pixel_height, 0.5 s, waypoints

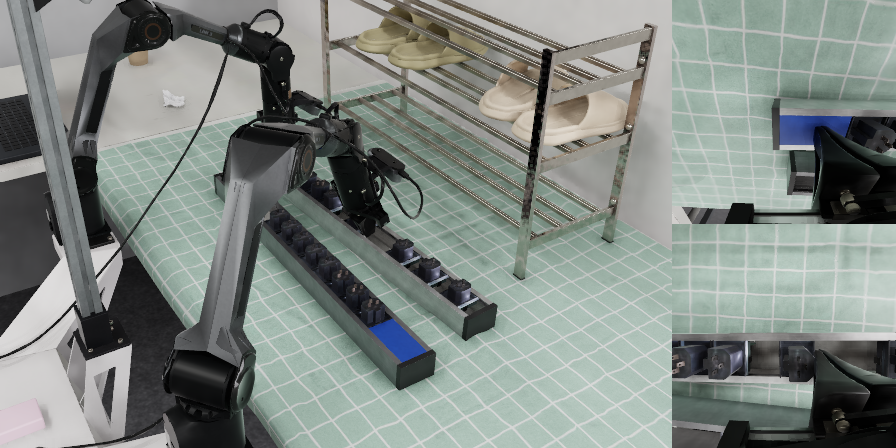R 60 733 1118, 24 94 22, 58 5 -82, 0. L -109 722 1359, 1 100 2, 57 1 -82, 0. Camera 777, 0 54 84, 100 0 0

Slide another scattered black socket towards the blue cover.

R349212045507500494500 L274171030495499508500
